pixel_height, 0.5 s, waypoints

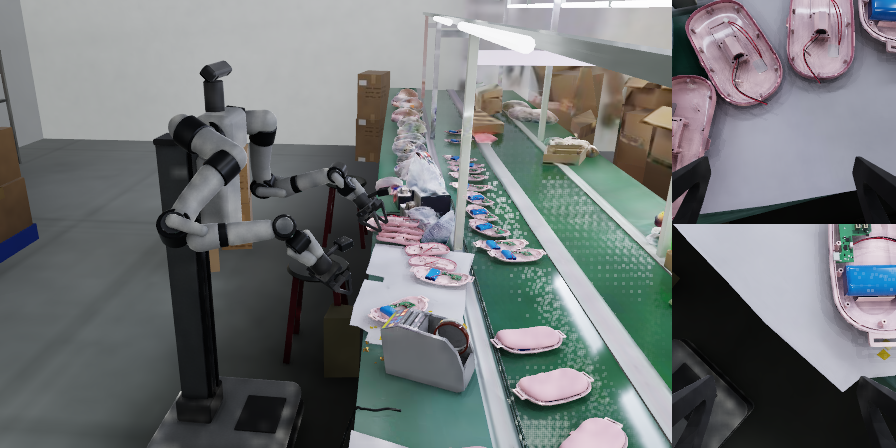R 10 744 1528, 51 79 34, 57 -1 -82, 89. L 165 726 1983, 64 74 -21, -32 0 -95, 89. Base. Camera 842, 0 34 94, 100 0 0

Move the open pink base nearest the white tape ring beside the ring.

R339285098500500500500 B525501500
